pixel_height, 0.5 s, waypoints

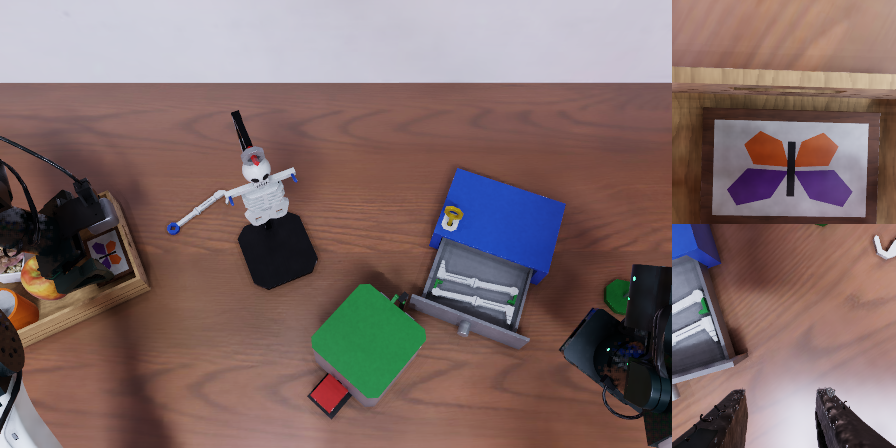R 309 649 150, 17 92 36, 77 11 -63, 34. L -388 766 338, 39 90 18, 47 -3 -88, 96. Camera 803, -1 90 44, 100 1 0

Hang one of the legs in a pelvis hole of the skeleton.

R535293113482585551490 L080240083502502501501
